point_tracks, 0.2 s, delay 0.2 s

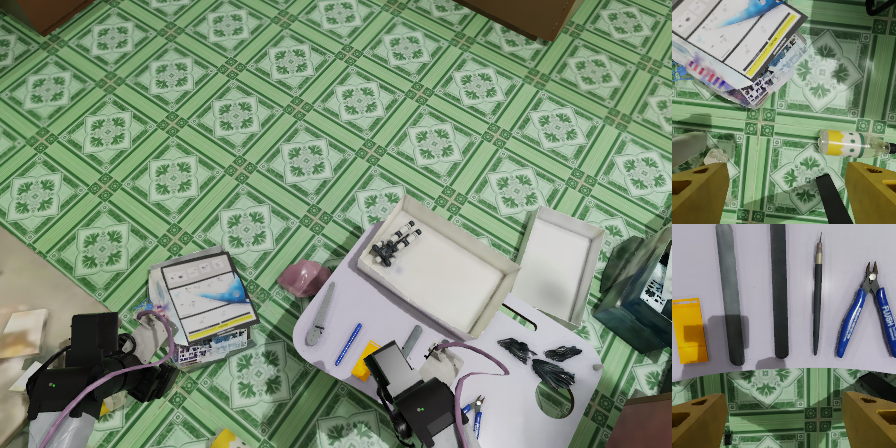R 149 307 845, 21 22 95, 81 51 -30, 60. L -332 255 872, 16 13 98, 88 44 -20, 60. Camera 1321, 0 -42 -91
0: (416.1, 405.5, 0.731)
1: (400.7, 382.0, 0.857)
2: (439.1, 409.5, 0.834)
10: (115.7, 374.3, 0.755)
11: (173.1, 373.2, 0.864)
12: (138.6, 351.7, 0.880)

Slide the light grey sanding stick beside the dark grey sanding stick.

0: (418.7, 407.5, 0.714)
1: (400.8, 379.9, 0.840)
2: (439.3, 408.4, 0.820)
10: (115.7, 374.4, 0.755)
11: (173.4, 373.4, 0.864)
12: (138.4, 351.6, 0.880)
